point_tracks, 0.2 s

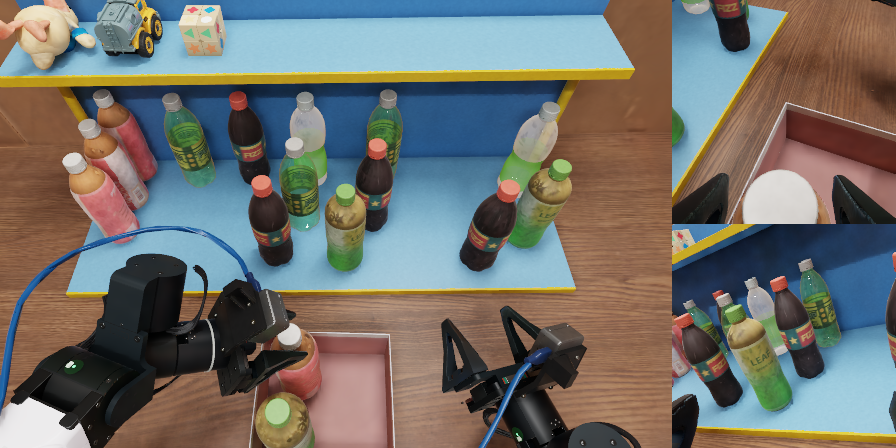R 178 123 561, -33 -78 54, 90 -8 43, 93. L -56 140 562, 83 5 56, 32 78 -54, 50. Camera 741, -1 -56 -83
0: (534.6, 421.0, 0.496)
1: (443.5, 331.5, 0.536)
2: (513.1, 315.4, 0.585)
10: (194.1, 346.3, 0.495)
11: (298.8, 363.6, 0.543)
12: (283.9, 311.6, 0.581)

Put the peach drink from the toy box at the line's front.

0: (534.6, 421.0, 0.496)
1: (443.6, 331.4, 0.536)
2: (513.2, 315.3, 0.585)
10: (194.1, 346.3, 0.495)
11: (294.4, 348.2, 0.554)
12: (287.9, 325.5, 0.570)
